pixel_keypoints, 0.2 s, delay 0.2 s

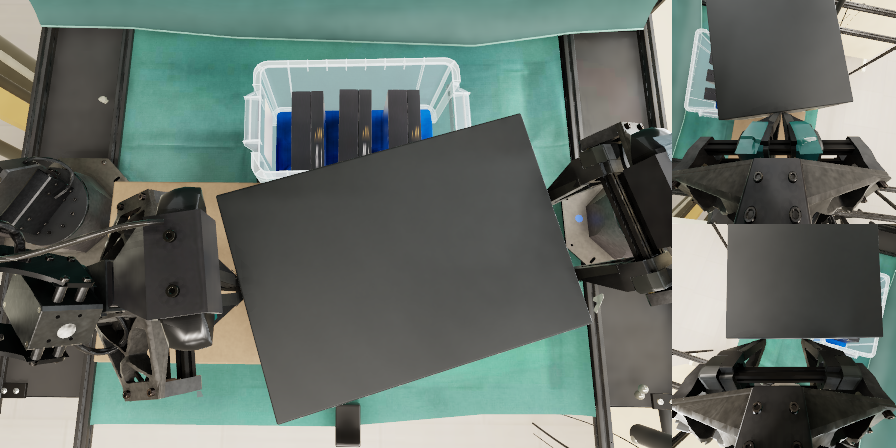R 219 13 438, -56 33 76, -28 -94 20, 60. L -94 61 405, 56 11 82, 14 96 -23, 0. Camera 768, -1 -20 -98

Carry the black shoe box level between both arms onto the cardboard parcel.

R806450459679580456651460455 L217571516361584509359553507
